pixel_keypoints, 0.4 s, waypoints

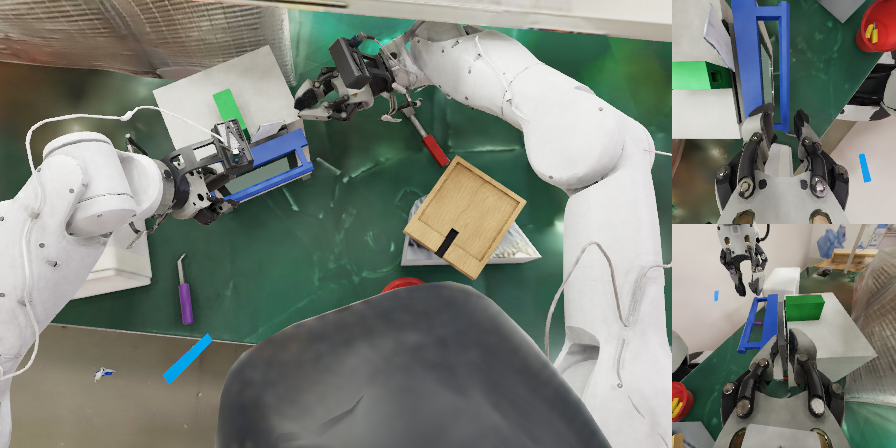R -56 -183 805, -92 39 6, -37 -91 19, 13. L -172 -47 784, 43 -2 90, 41 90 -17, 25. Camera 1038, 0 -21 -98

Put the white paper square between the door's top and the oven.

R535283500471343500463313501 L335450501395472501386438500
